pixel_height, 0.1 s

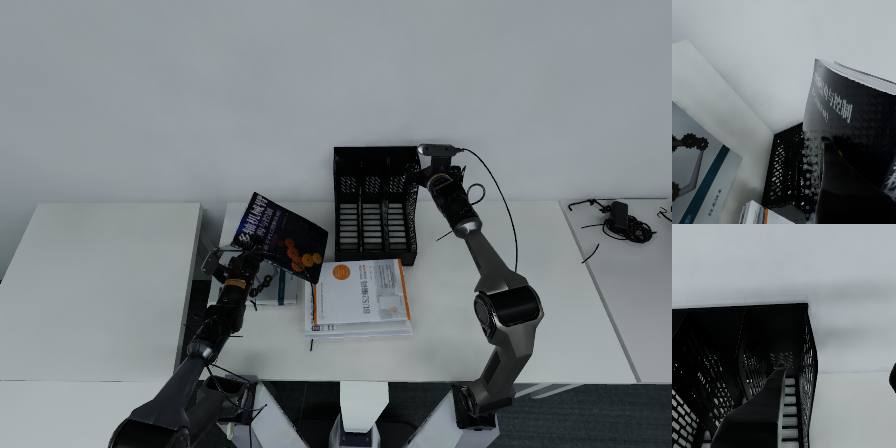R 230 735 656, 1 56 83, 100 4 -4, 87. L -219 763 454, 12 22 97, 55 -83 12, 18. Camera 1021, -2 83 55, 100 3 0

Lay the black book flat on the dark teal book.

R432179277499505510512 L249248229491490482482
